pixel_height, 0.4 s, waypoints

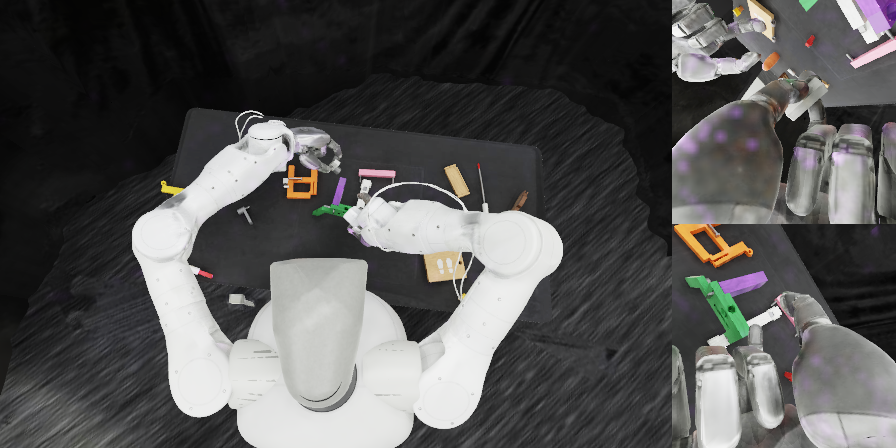R 58 1081 393, -47 47 75, -8 -86 50, 36, tips -47 -73 199, -45 -117 200, -24 -78 98, -3 -82 92, 18 -87 80. L -14 1038 490, 48 83 -29, 37 10 92, 9, tips -40 84 192, -41 100 192, -25 75 101, -5 78 96, 15 80 86. Camera 1288, -1 96 30, 100 1 0

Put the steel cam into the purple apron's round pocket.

R360204208500500500502t500499500i500500500r500500500 L328174138492482459491t500500500i500500500l500500500
